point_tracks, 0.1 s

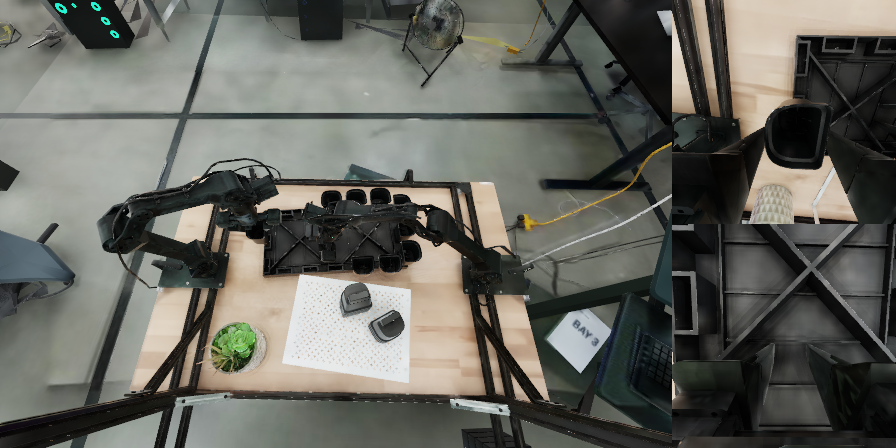R -48 70 993, -30 43 85, -7 -90 43, 36. L -259 17 888, 0 44 90, 100 -6 3, 61. Camera 941, 0 -43 -90
0: (332.3, 229.8, 0.890)
1: (323.1, 250.7, 0.981)
2: (322.4, 236.3, 1.005)
10: (244.7, 211.6, 0.780)
11: (268.5, 228.6, 0.889)
12: (243.1, 230.1, 0.887)

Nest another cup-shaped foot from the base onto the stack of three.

0: (332.3, 227.5, 0.871)
1: (322.1, 248.7, 0.962)
2: (321.4, 234.0, 0.985)
10: (241.2, 207.2, 0.752)
11: (265.5, 225.4, 0.859)
12: (244.5, 227.0, 0.860)
